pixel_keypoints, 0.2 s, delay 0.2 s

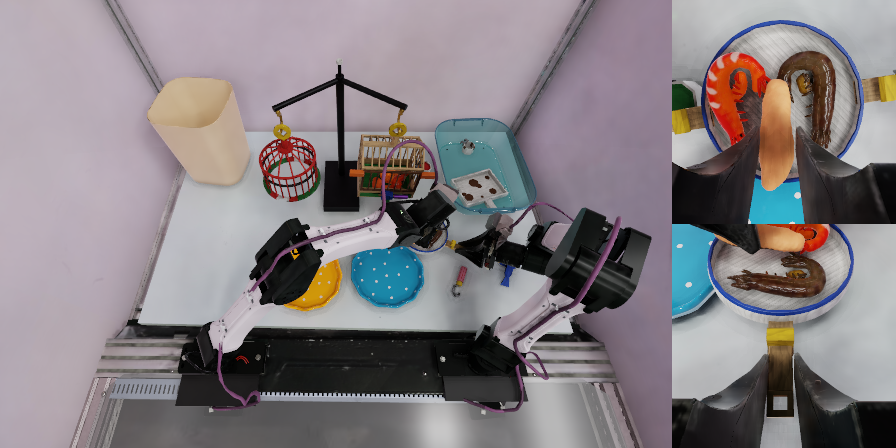R 335 62 876, -83 -27 49, 50 -75 43, 17. L 230 20 878, 46 -11 88, 77 55 -33, 25. Camera 849, -3 -51 -86

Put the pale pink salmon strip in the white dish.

R672556500623539504625531496 L573520509589512510583506501
